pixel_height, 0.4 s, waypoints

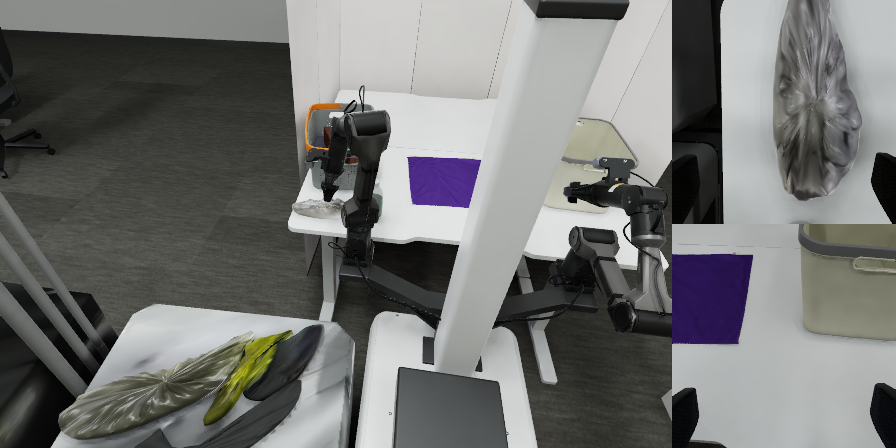R 673 636 867, 6 53 84, 100 0 -8, 100. L -24 764 1064, -18 98 1, 14 2 99, 99. Camera 1077, 0 65 76, 100 0 0

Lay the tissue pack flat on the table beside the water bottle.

R588192441 L330187323499499499501
